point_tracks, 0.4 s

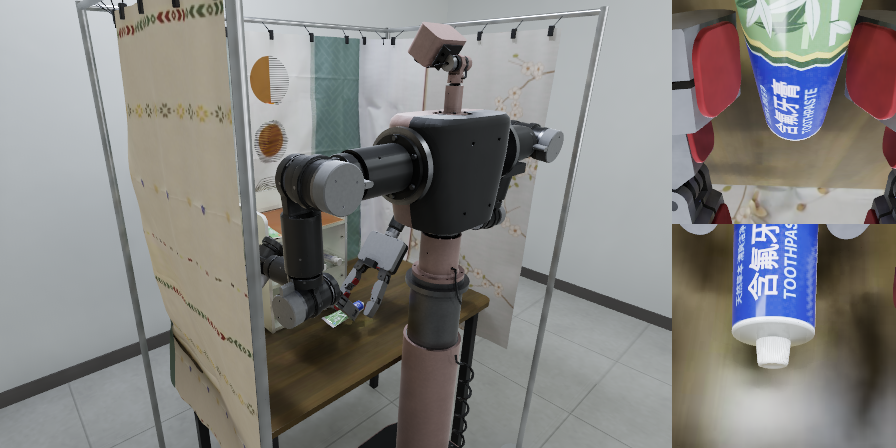R 60 273 1404, -48 86 -17, -69 -25 68, 106. L 40 289 1384, 50 56 66, -65 -26 71, 37. Camera 805, 0 -94 -34
0: (370.9, 274.5, 1.424)
1: (368.2, 314.0, 1.361)
2: (340.9, 299.3, 1.447)
10: (329.7, 295.7, 1.305)
11: (342.5, 308.7, 1.404)
12: (354.3, 315.9, 1.363)

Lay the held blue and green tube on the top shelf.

0: (371.7, 275.2, 1.427)
1: (368.8, 314.5, 1.364)
2: (341.5, 299.8, 1.449)
10: (330.1, 296.7, 1.302)
11: (342.9, 309.9, 1.401)
12: (354.5, 317.0, 1.361)
